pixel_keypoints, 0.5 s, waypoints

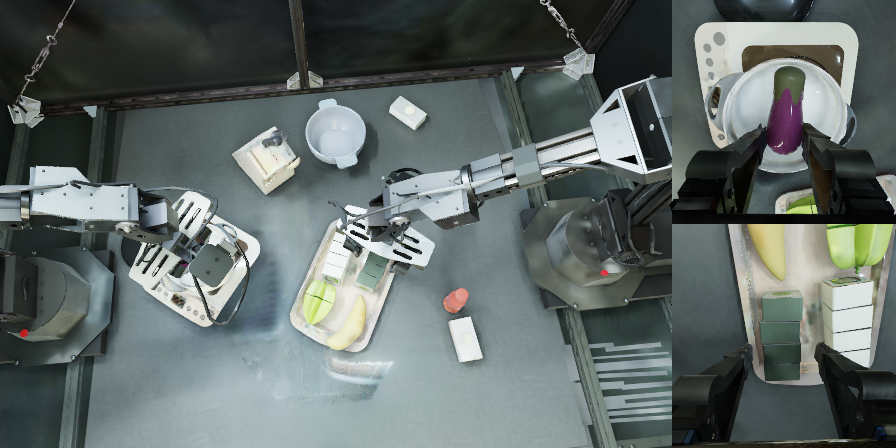R 69 63 823, -4 38 93, -89 -43 14, 54. L -230 50 778, 12 33 94, 51 -83 23, 26. Camera 849, -1 -37 -93

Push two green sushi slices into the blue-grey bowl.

R543529546546568543530557537 L351523569376550556369565562
